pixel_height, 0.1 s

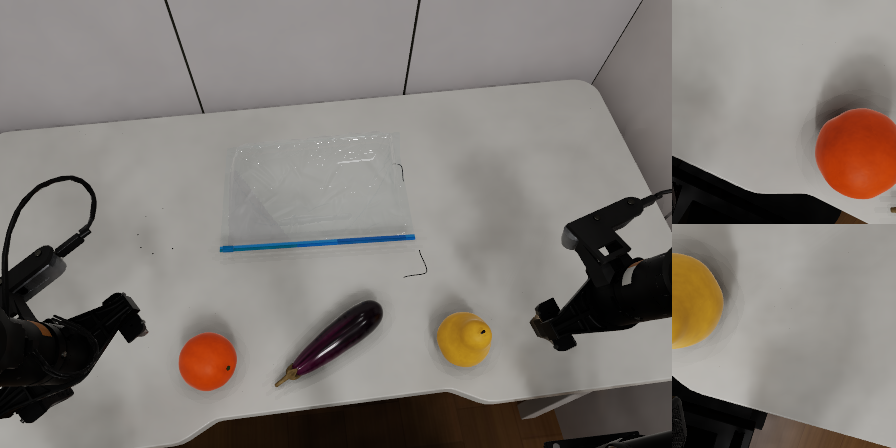R 295 587 213, -8 98 20, 91 -1 42, 99. L -275 583 153, 4 97 22, 76 -18 63, 99. Camera 751, 0 87 49, 100 0 0

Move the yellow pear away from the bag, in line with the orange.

R576307168500501501501 L100357168500500500501
